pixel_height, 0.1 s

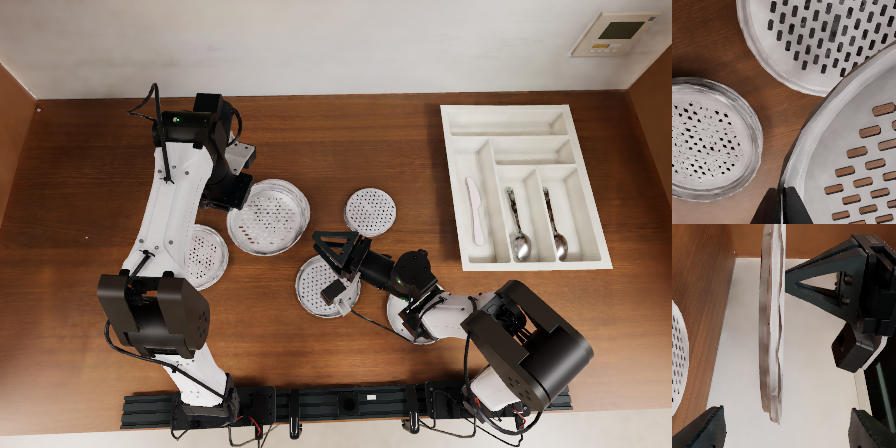R -17 741 249, -89 0 46, 0 -100 0, 49. L -188 736 321, 0 100 -1, 96 0 -28, 3. Camera 931, 2 93 36, 100 -2 0

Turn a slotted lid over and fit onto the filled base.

R310241180498500498500 L230205194500500500497
